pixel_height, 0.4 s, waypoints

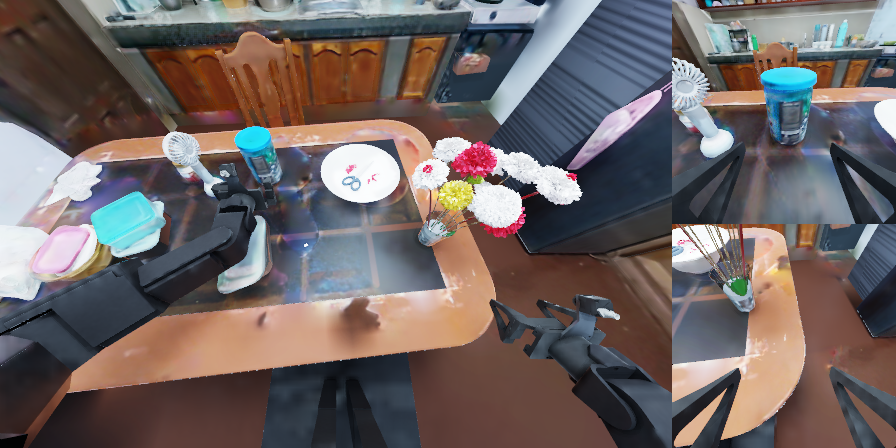R 391 432 50, 1 62 79, 100 0 -1, 99. L -242 405 374, -9 22 97, 100 1 9, 98. Base. Camera 533, 0 87 50, 100 0 0

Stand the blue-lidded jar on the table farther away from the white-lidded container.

R519306101 L251181130500500500502 B500500500
